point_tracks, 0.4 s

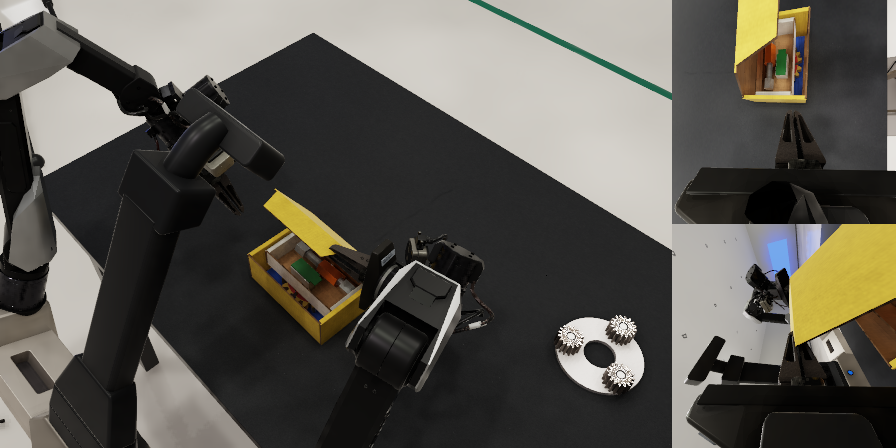R 0 41 989, -79 -48 38, -14 74 66, 3. L -167 -30 1101, 57 76 32, -70 65 -30, 0. Camera 964, 0 -65 -76
0: (402.0, 292.3, 0.944)
1: (337.2, 245.7, 0.982)
2: (335.2, 256.3, 0.996)
10: (191.9, 149.5, 1.063)
11: (232.6, 210.1, 1.098)
12: (241.5, 202.5, 1.104)

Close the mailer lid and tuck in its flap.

0: (396.3, 298.3, 0.942)
1: (329.8, 255.7, 0.983)
2: (331.0, 262.9, 0.999)
10: (192.0, 149.5, 1.064)
11: (232.7, 210.1, 1.099)
12: (241.6, 202.5, 1.105)
